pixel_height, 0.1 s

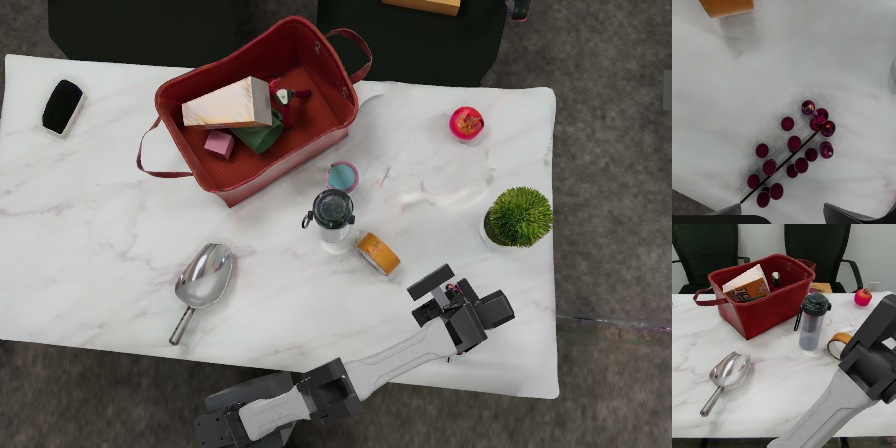R 251 1435 28, 3 98 20, 84 -13 53, 74. Camera 1534, 0 99 17, 100 0 0

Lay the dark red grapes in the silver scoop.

R459330096499500501500
